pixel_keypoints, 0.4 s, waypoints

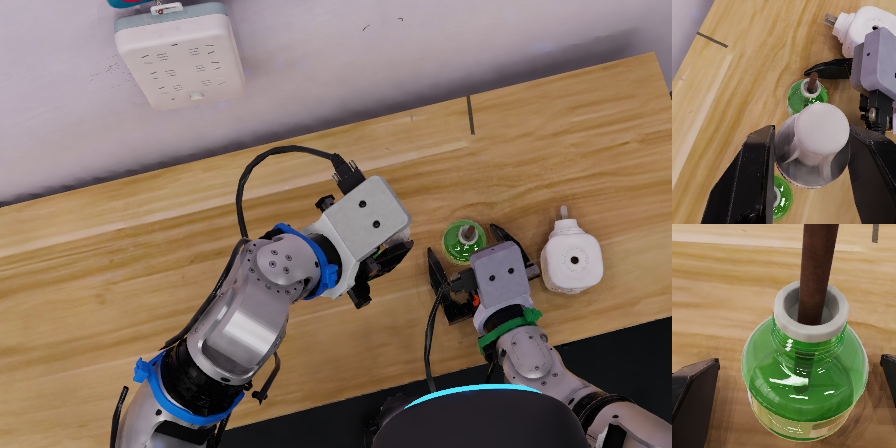R 141 23 1076, -33 -73 60, 93 -35 8, 71. L 53 7 897, 65 -23 72, 55 81 -23, 28. Camera 1067, 0 -24 -97

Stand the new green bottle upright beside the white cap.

R696698462603585464686538465 L475569503570536505551496501
